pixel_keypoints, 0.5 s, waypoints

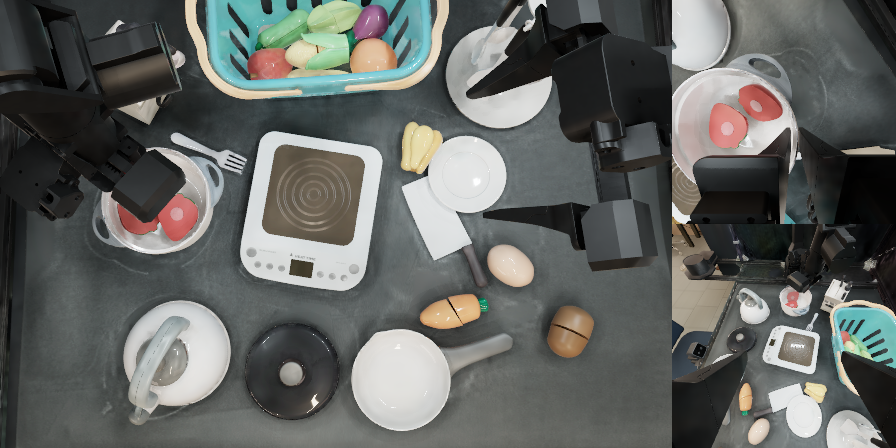R 113 -52 404, -76 16 63, -10 -99 14, 86. L -239 -58 617, -4 29 96, -80 -58 14, 6. Camera 706, 0 -12 -99

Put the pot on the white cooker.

R845317499 L343363482371432485389432489
